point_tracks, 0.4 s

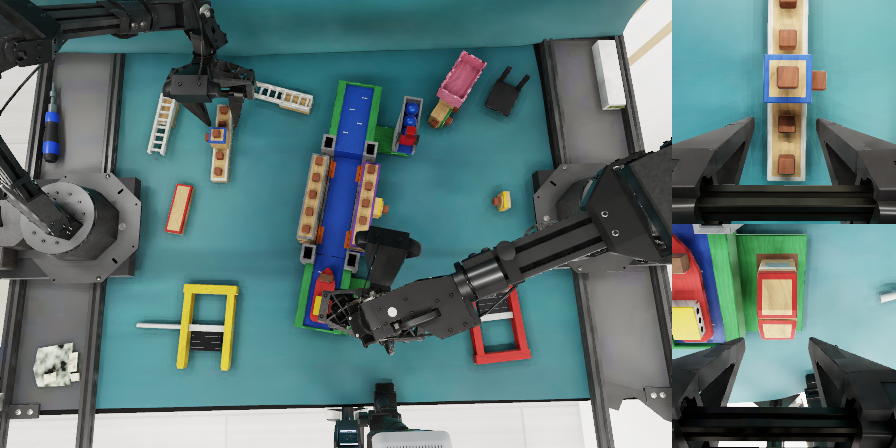R 53 148 684, 1 20 98, 98 18 -5, 49. L -223 -203 825, 0 65 76, -100 -2 1, 47. Camera 800, 0 -21 -98
0: (375.0, 316.8, 0.566)
1: (348.0, 311.8, 0.685)
2: (389.9, 319.9, 0.682)
10: (207.1, 62.1, 0.734)
11: (204.2, 119.6, 0.826)
12: (238.6, 120.1, 0.825)

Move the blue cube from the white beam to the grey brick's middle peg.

0: (374.9, 316.9, 0.566)
1: (348.0, 311.8, 0.685)
2: (390.0, 319.9, 0.682)
10: (209.8, 70.3, 0.747)
11: (205.2, 126.4, 0.838)
12: (240.3, 127.2, 0.838)
